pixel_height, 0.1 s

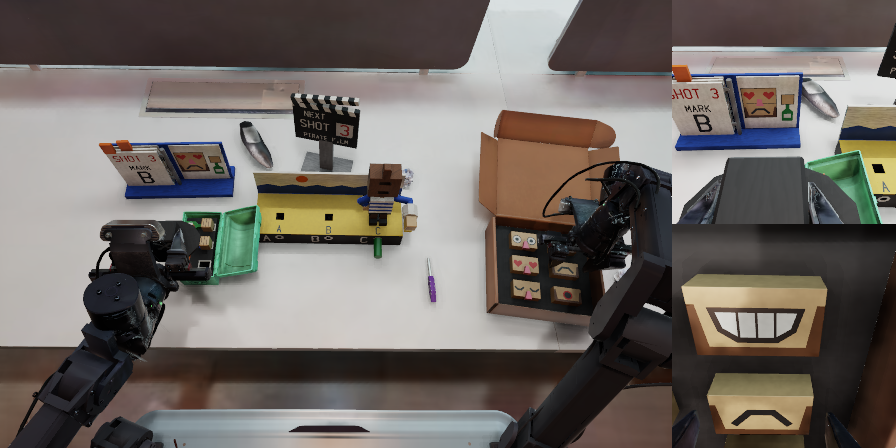R 455 810 331, -2 99 -10, 99 0 -14, 62. L -256 644 309, 1 31 95, 100 -4 0, 36. Camera 876, 1 89 46, 100 -1 0

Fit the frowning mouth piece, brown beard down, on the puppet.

R566269052499500500501 L165236232500500500494
